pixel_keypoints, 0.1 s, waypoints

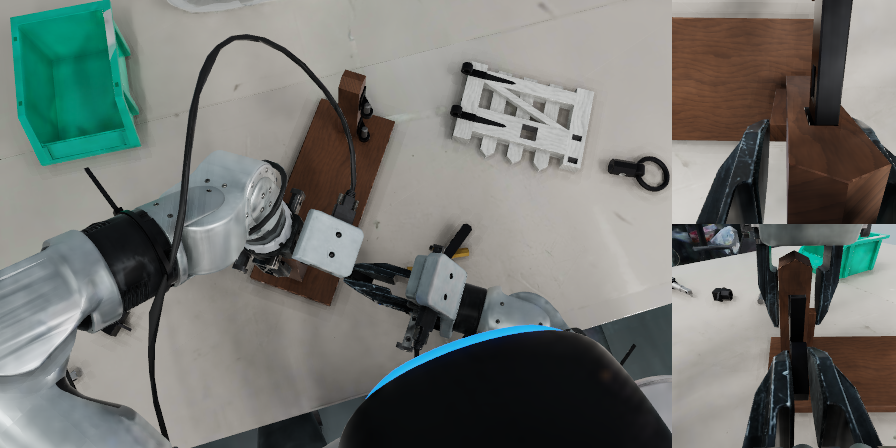R 20 54 594, -93 -25 26, 32 -91 27, 8. L -52 30 619, 16 33 93, -32 91 -26, 32. Camera 675, 0 -28 -96

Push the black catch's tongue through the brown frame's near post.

R631629497514592504520565500 L420484500449555507455529493
